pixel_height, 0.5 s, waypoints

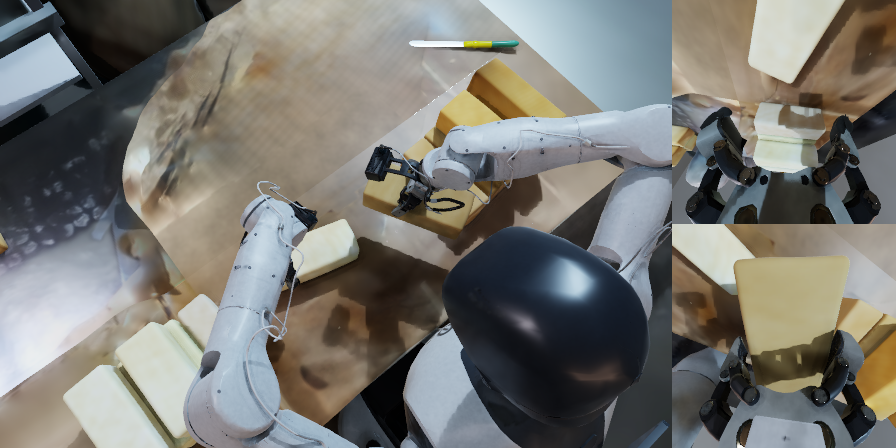R 153 1058 448, -31 94 12, 38 1 93, 110. L -141 1078 278, -12 99 -4, 75 7 -65, 120. Camera 1257, 0 94 33, 100 0 0

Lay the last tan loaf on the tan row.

R436156187500538500459 L304246131489550502501
